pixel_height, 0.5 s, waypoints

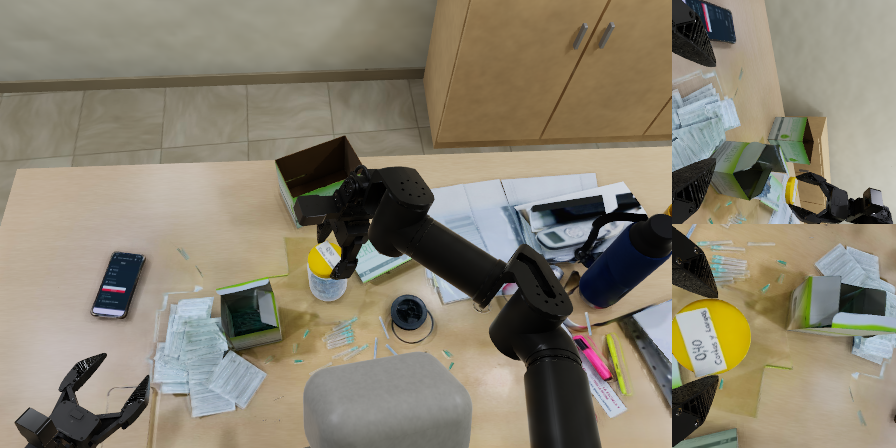R -30 1057 505, -36 93 -12, -32 0 95, 80. L -393 1025 282, 41 25 88, 91 -1 -42, 92. Camera 1196, -1 87 49, 100 1 0

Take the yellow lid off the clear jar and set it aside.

R319268169501500500490
